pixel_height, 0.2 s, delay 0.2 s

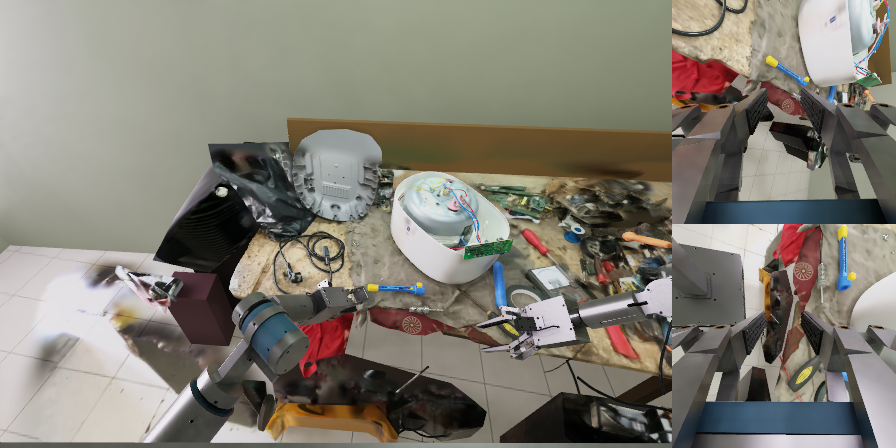R 359 716 369, -41 87 27, 5 -27 96, 47. L 63 659 428, 51 70 50, 76 -64 12, 44. Base. Camera 808, 0 68 73, 100 0 0

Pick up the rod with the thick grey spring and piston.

R486338091500500500499 L361302148500500500499 B518508502
